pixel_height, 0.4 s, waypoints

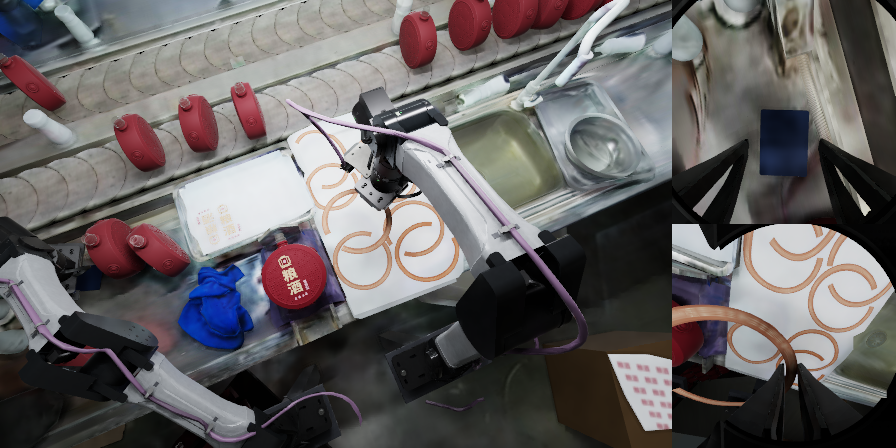R 90 595 241, 0 100 1, 70 -1 71, 13. L -616 729 95, -41 91 -5, -12 0 99, 73. Camera 764, 0 96 29, 100 0 0

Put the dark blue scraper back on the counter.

R380197169500500500497 L080278007499505502501
